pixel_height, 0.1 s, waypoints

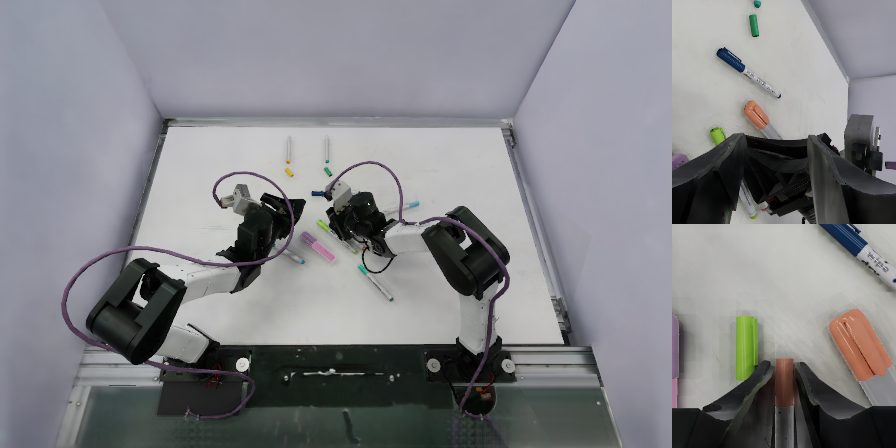R 4 935 542, -60 54 59, 70 -1 72, 11. L -97 823 519, 24 28 93, 49 -86 13, 46. Camera 954, 1 87 50, 100 -1 0

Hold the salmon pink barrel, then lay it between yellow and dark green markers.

R335228003496499499489 L294208130500500500501
